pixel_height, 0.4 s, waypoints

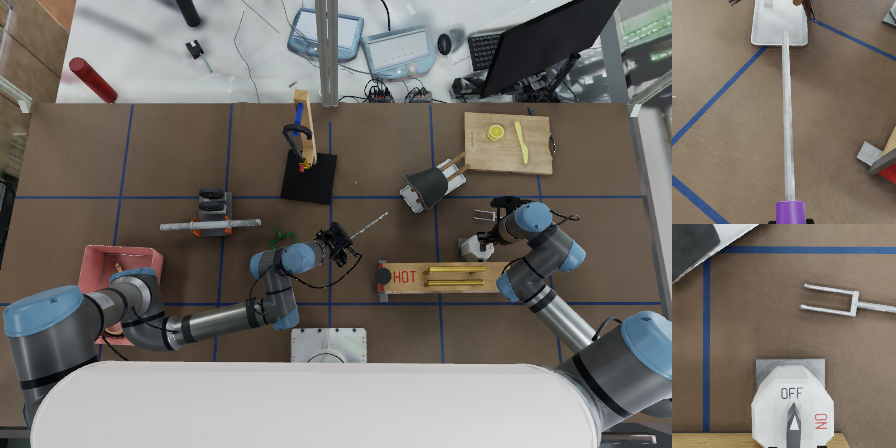R 493 1277 247, 1 100 -1, 100 0 1, 30. L 10 1307 240, 39 88 28, 58 0 -81, 21. Camera 1460, 0 97 23, 100 0 0

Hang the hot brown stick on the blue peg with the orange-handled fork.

R514228183502440503501 L341245153500500500480
